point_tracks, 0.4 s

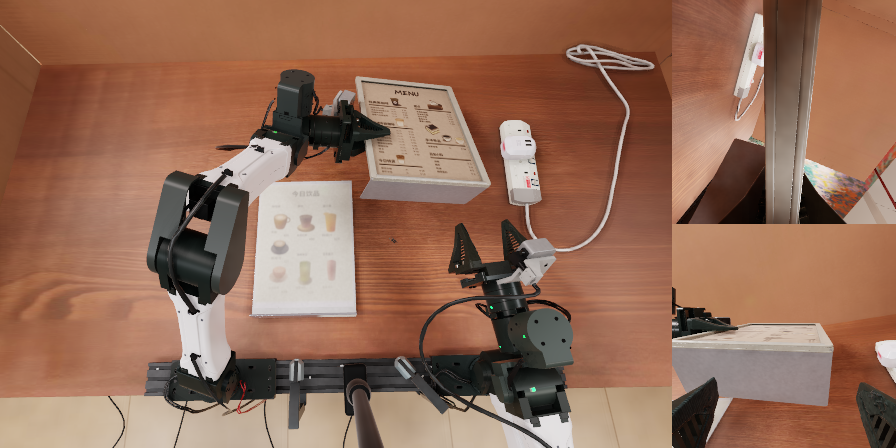R 245 9 608, -16 -93 32, 96 -8 26, 86. L 89 -168 695, 99 3 17, 15 -59 -80, 9. Camera 777, -1 -30 -95
0: (505.7, 301.6, 0.570)
1: (455.5, 232.0, 0.594)
2: (510.1, 226.9, 0.622)
10: (320.4, 131.4, 0.675)
11: (384.9, 129.7, 0.684)
12: (381.1, 141.4, 0.707)

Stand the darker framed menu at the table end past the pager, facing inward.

0: (505.7, 301.6, 0.570)
1: (455.6, 232.0, 0.594)
2: (510.2, 226.8, 0.622)
10: (299.3, 133.7, 0.661)
11: (363.4, 131.2, 0.685)
12: (360.6, 138.9, 0.701)
